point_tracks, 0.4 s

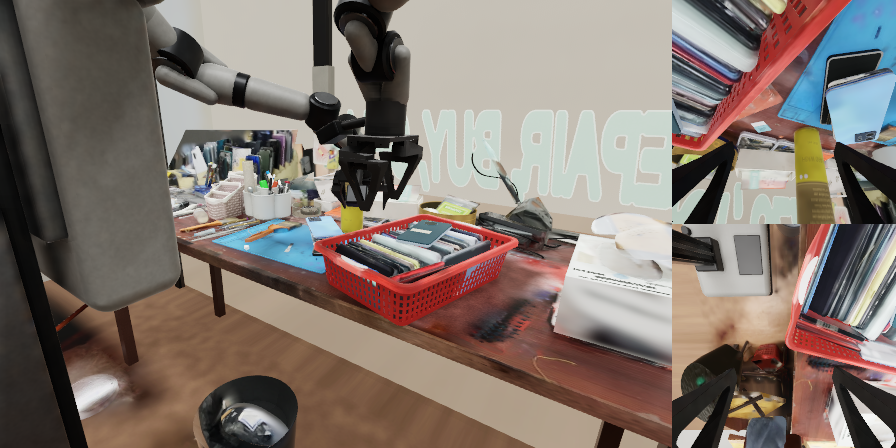R 67 -40 536, -2 96 29, 58 -23 78, 89. L 67 -47 853, 10 75 66, -98 -4 20, 89. Camera 349, 0 -95 -30
0: (385.6, 113.1, 0.501)
1: (361.9, 204.1, 0.493)
2: (397.2, 191.5, 0.579)
10: (361.5, 160.3, 0.774)
11: (341.6, 203.3, 0.863)
12: (387.3, 204.8, 0.842)

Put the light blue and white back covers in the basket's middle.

10: (352.2, 160.6, 0.788)
11: (331.1, 203.2, 0.874)
12: (376.4, 204.1, 0.861)
